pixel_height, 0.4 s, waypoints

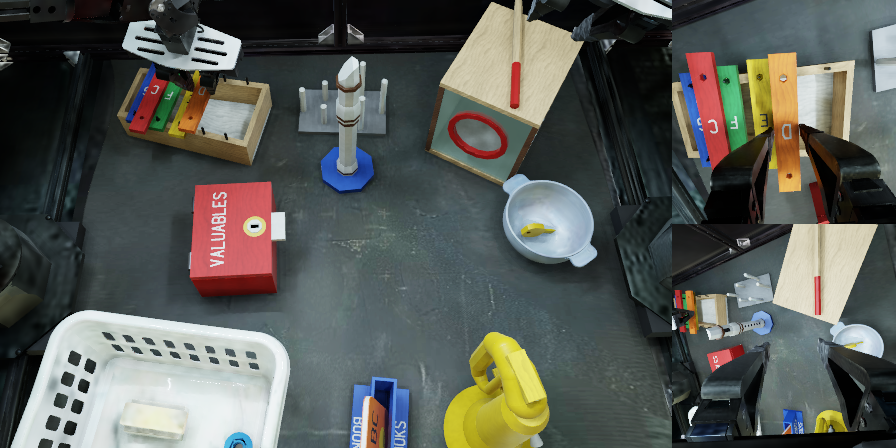R 222 439 449, -25 87 42, 92 35 -17, 45. L -200 673 563, 5 97 24, 98 0 -22, 24. Camera 770, 0 89 45, 100 1 0

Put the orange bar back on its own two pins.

R559022331500500500500 L207084104501499499476
